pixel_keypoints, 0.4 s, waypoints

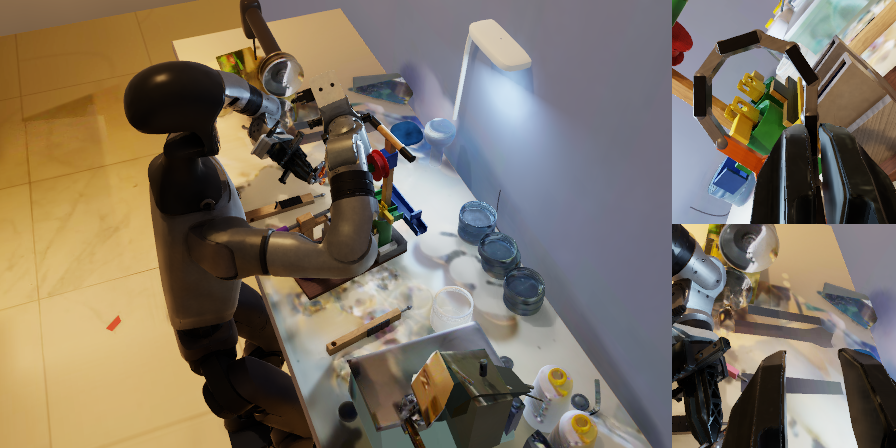R -4 -204 1156, -14 -45 88, 92 -38 -4, 22. L -50 -91 1306, 57 64 -52, -54 76 35, 5. Camera 1028, 0 -67 -75

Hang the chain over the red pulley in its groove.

R507356498488329498507317498 L441393499478425488481412493
